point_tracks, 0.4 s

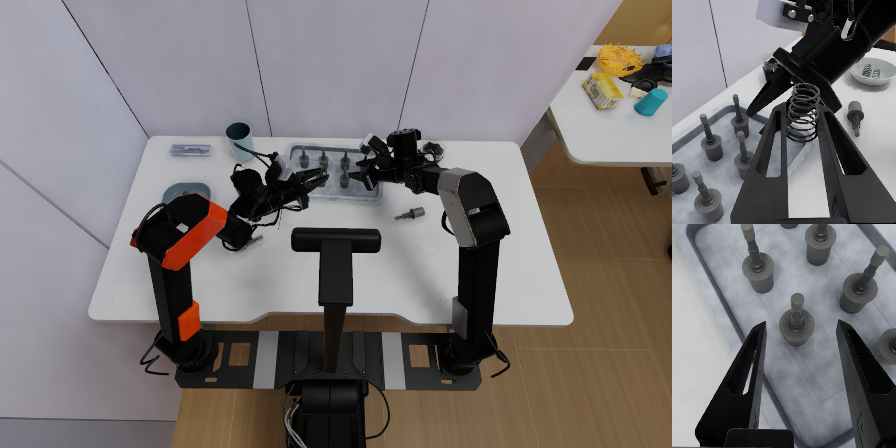R 52 -150 980, -72 -14 68, 55 -71 44, 42. L -30 -119 847, 87 -42 25, 48 77 -42, 17. Camera 873, 2 -49 -87
0: (390.8, 170.8, 0.898)
1: (348.9, 176.6, 0.966)
2: (360.8, 162.3, 0.993)
10: (277.0, 194.1, 0.817)
11: (326.9, 179.7, 0.839)
12: (319.6, 168.6, 0.855)

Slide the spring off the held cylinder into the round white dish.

0: (390.5, 159.6, 0.830)
1: (349.8, 165.8, 0.912)
2: (363.3, 153.8, 0.934)
10: (285.1, 198.5, 0.832)
11: (332.0, 181.3, 0.858)
12: (327.1, 174.4, 0.868)
